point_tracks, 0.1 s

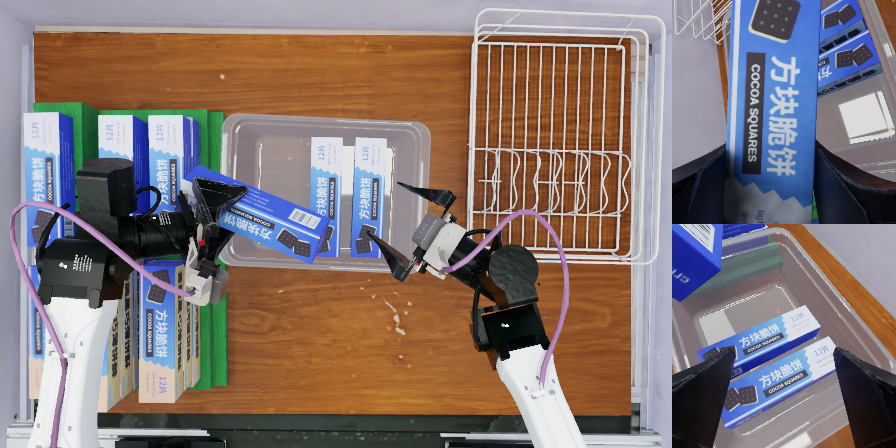R 76 -18 764, -84 -52 16, 51 -85 -12, 82. L -139 -21 752, 89 -11 45, -22 76 61, 53. Camera 971, 0 2 -100
0: (460.1, 255.5, 0.745)
1: (370.3, 241.3, 0.770)
2: (406.5, 181.8, 0.758)
10: (152.1, 217.8, 0.698)
11: (236.7, 228.3, 0.774)
12: (241.9, 188.9, 0.730)

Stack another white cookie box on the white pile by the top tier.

0: (453.4, 261.5, 0.742)
1: (361.8, 258.7, 0.760)
2: (390.0, 197.0, 0.723)
10: (152.1, 217.9, 0.698)
11: (238.1, 217.9, 0.762)
12: (240.5, 200.4, 0.742)
